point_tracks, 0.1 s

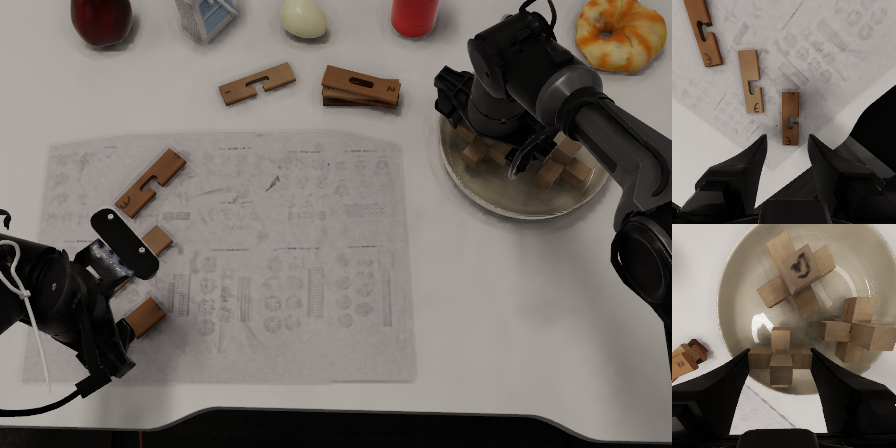R 173 -101 913, 8 24 97, 77 61 -21, 69. L -239 104 811, 2 30 95, 68 70 -23, 49. Camera 859, 1 -37 -93
0: (500.4, 94.5, 0.797)
1: (456.4, 113.8, 0.922)
2: (519.1, 159.0, 0.903)
10: (60.0, 301.2, 0.696)
11: (121.5, 350.7, 0.803)
12: (80.3, 301.9, 0.818)

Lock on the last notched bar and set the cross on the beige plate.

0: (500.3, 94.5, 0.797)
1: (460.7, 116.8, 0.921)
2: (514.5, 155.7, 0.905)
10: (56.3, 308.4, 0.701)
11: (114.7, 364.4, 0.804)
12: (73.3, 315.6, 0.822)
